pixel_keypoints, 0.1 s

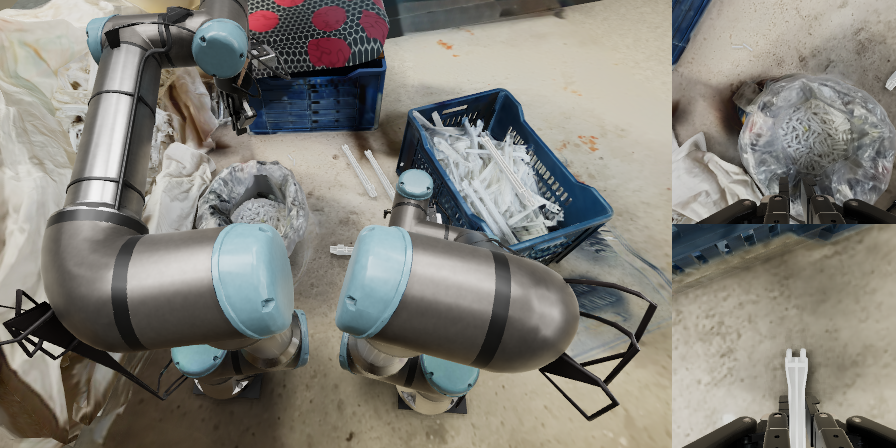R 173 76 1039, 2 52 85, -3 85 -52, 16. L -220 -219 835, -13 56 82, 59 71 -38, 14. Camera 953, 0 -52 -85

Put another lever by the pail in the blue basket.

R568515498562541494561551502 L398287500408364499399348502
